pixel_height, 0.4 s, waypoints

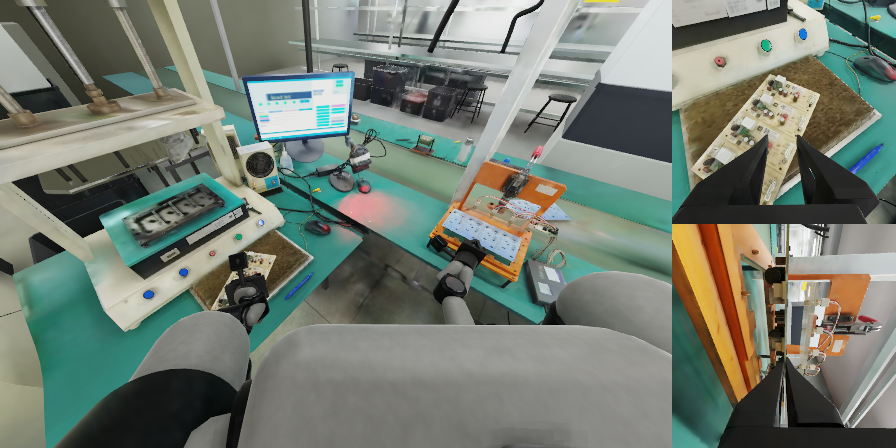R 452 539 438, 66 4 75, 4 -100 2, 2. L -264 594 333, -26 62 74, 95 1 32, 35. Base. Camera 640, 0 72 70, 100 0 0

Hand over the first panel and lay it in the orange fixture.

R474246087498500501498 L251280046500500500501 B500500500
